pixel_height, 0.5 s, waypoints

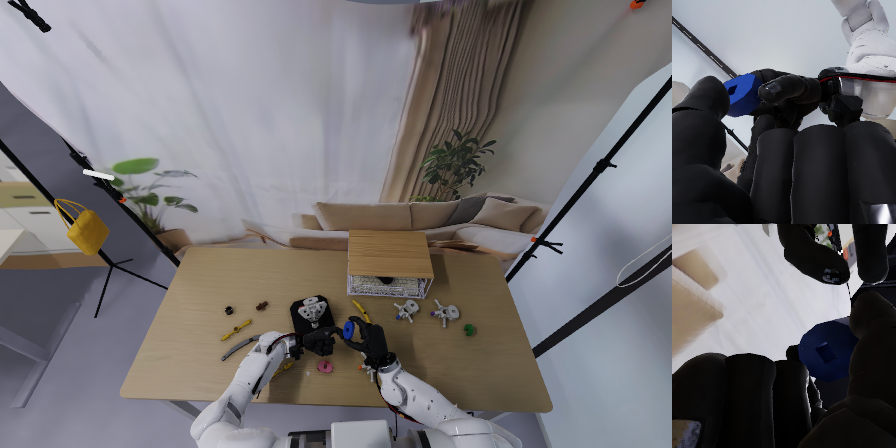R 64 1022 439, -98 -10 19, -21 57 -79, 53, tips -14 -111 213, 2 -175 207, -20 -127 106, -7 -125 94, 13 -116 90. L 12 1044 417, 52 -85 -12, 86 50 12, 36, tips -21 131 208, -3 173 204, -19 130 105, -5 128 94, 12 123 87. Camera 1270, 1 74 67, 100 -1 0

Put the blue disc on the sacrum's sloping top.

R350329247500500500487i500499500 L338334212500500501499t500500500i500500500
